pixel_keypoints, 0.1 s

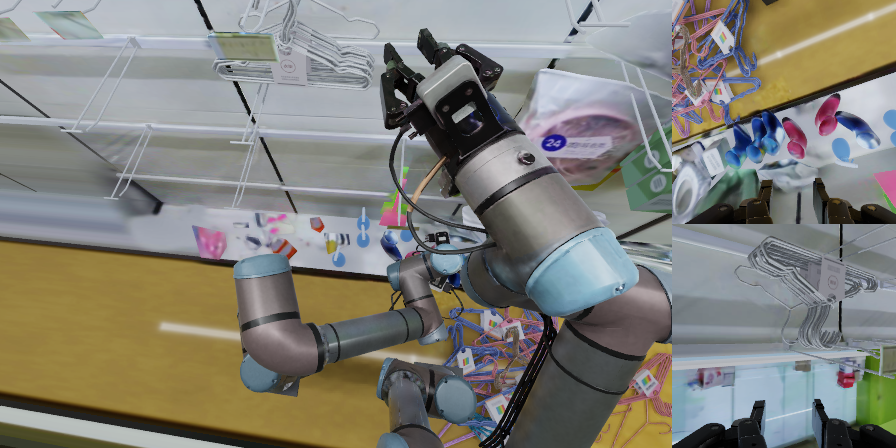R 85 -209 377, -38 -84 38, -92 38 -9, 41. L 369 134 1067, 31 15 94, -86 -37 35, 35. Camera 1883, -8 -38 -92

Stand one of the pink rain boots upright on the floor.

R624348501592229500550252501 L595562620583559607593570618
